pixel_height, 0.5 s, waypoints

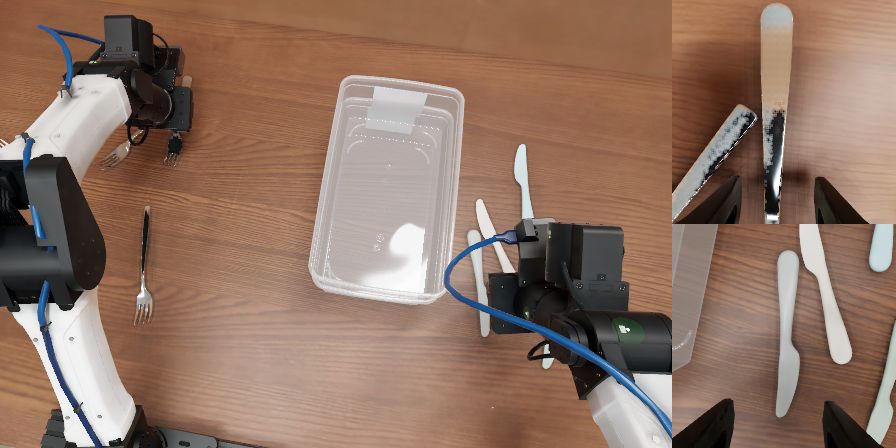R 231 626 111, -2 93 36, 100 0 5, 45. L -277 731 437, 2 93 37, 100 0 -6, 37. Camera 754, 0 95 31, 100 0 0

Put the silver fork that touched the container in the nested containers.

R508290128500500500501 L179123013497500500463
